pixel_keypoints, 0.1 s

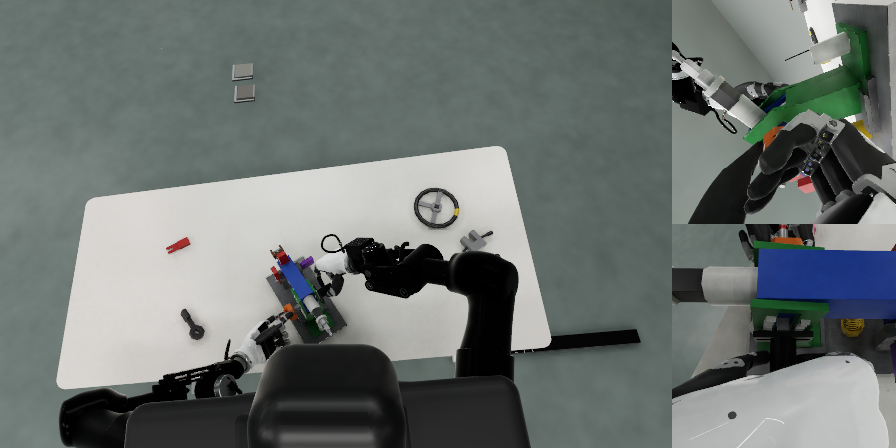R -28 169 1155, -36 80 49, -50 -61 62, 21, tips -36 124 220, -31 162 204, -40 120 159, -60 125 150, -80 130 142. L -112 221 1133, 66 -73 17, -19 6 98, 38, tips 36 116 225, 31 172 207, 41 123 159, 61 128 151, 82 135 145. Camera 1224, -2 -41 -91

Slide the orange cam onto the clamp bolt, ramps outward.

R506545500491604506487595495t500499500i500500500m500500500l500500500 L423688500455632484456633517t500500500
